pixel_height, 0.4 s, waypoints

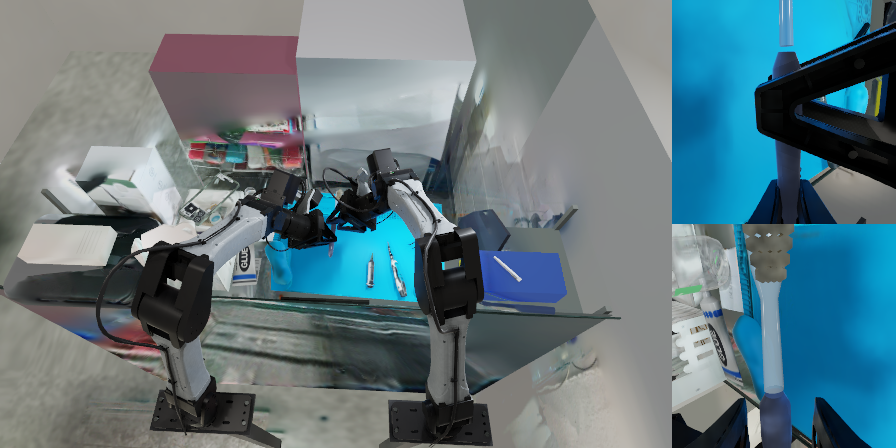R -5 834 522, -70 71 6, 71 70 -8, 34. L -19 832 475, 70 71 11, 71 -70 -7, 10. Camera 938, -1 85 53, 100 1 0

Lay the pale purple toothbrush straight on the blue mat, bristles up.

R336221106501500500466 L330238106500500500522
